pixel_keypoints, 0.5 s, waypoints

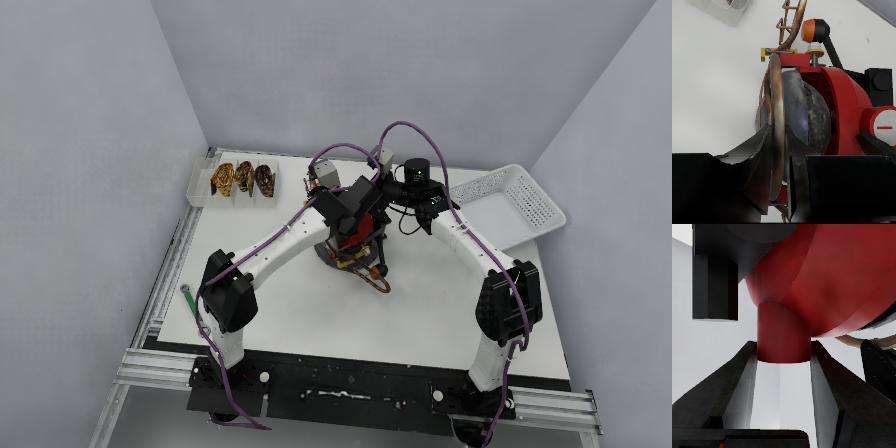R 69 -81 948, -77 -26 58, -56 70 -44, 42. L -26 -39 922, -31 -35 88, 89 -44 14, 12. Camera 985, 2 -54 -84

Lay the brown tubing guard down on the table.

R564470500530447497520464504 L491511489482483489475488491
